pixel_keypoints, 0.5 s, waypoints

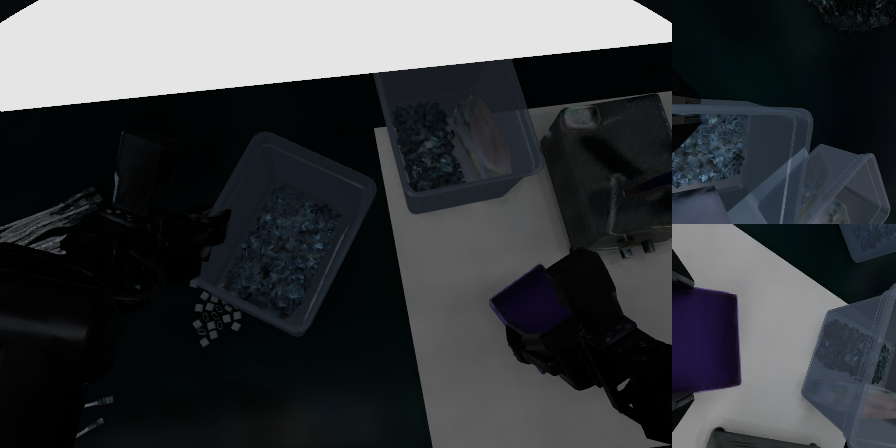R 245 109 839, -24 -21 95, 85 -51 10, 76. L -140 -4 821, 41 -25 88, 88 35 -31, 8. Camera 920, 0 -31 -95

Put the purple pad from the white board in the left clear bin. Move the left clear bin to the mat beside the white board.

R767674446677672454729599457 L356729443425659452410649449
